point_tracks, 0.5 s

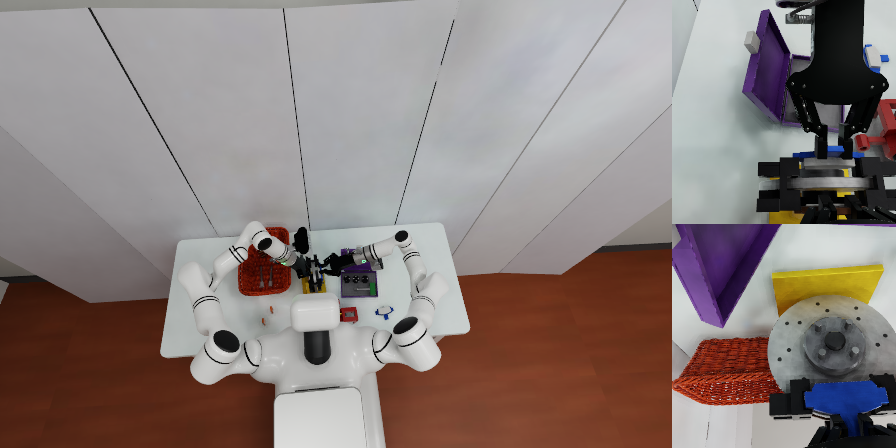R -52 168 1340, -89 33 31, 15 86 -49, 16. L -106 176 1335, 37 42 83, 15 85 -50, 16. Camera 1420, 0 -50 -87
0: (351.2, 259.4, 1.302)
1: (321.6, 264.7, 1.348)
2: (322.8, 273.4, 1.331)
10: (292.1, 260.2, 1.236)
11: (308.0, 275.6, 1.326)
12: (306.9, 266.8, 1.344)

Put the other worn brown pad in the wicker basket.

0: (348.4, 259.9, 1.301)
1: (319.1, 267.1, 1.344)
2: (319.8, 272.0, 1.334)
10: (282.3, 256.3, 1.234)
11: (297.8, 268.9, 1.332)
12: (296.4, 264.3, 1.342)
